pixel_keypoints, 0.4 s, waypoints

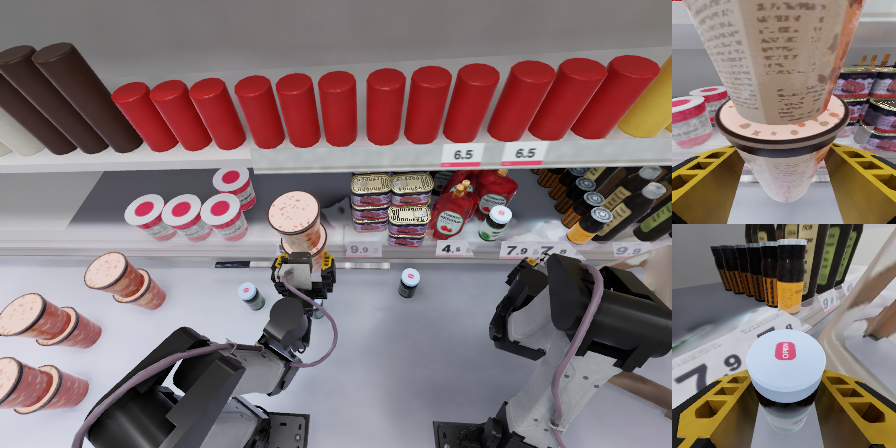R 504 113 712, 75 -41 52, 65 58 -49, 44. L -66 73 662, 6 -80 60, 99 -1 -11, 76. Camera 700, -8 -56 -82

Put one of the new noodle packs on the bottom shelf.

R668607588699577537714607536 L461607542489537538451534538
